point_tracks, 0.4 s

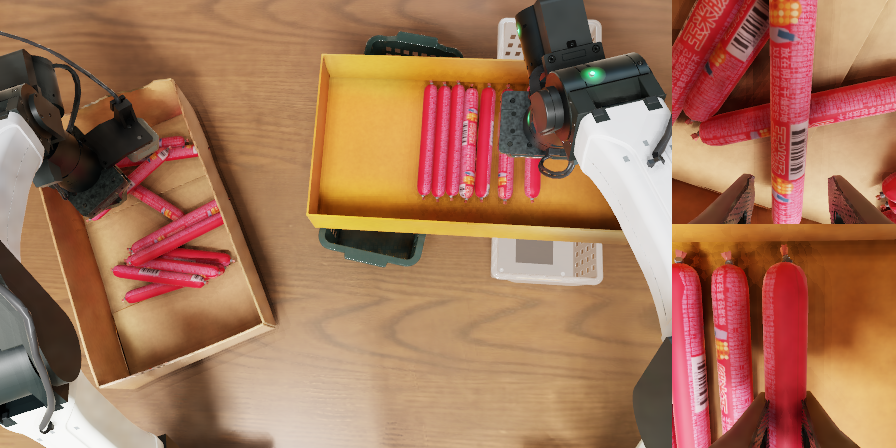R 232 -105 770, 11 -2 99, 99 6 -10, 16. L -302 -46 877, 8 22 97, 69 69 -21, 36. Camera 875, -9 -21 -97
0: (557.8, 119.8, 0.650)
1: (518.8, 133.5, 0.771)
2: (549.9, 134.8, 0.768)
10: (66.2, 162.1, 0.760)
11: (122.6, 204.2, 0.871)
12: (96.6, 175.8, 0.883)

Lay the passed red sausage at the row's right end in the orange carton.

0: (551.6, 119.8, 0.661)
1: (516.5, 134.5, 0.782)
2: (542.5, 135.6, 0.779)
10: (70.2, 162.8, 0.775)
11: (125.4, 205.1, 0.885)
12: (100.7, 177.0, 0.898)
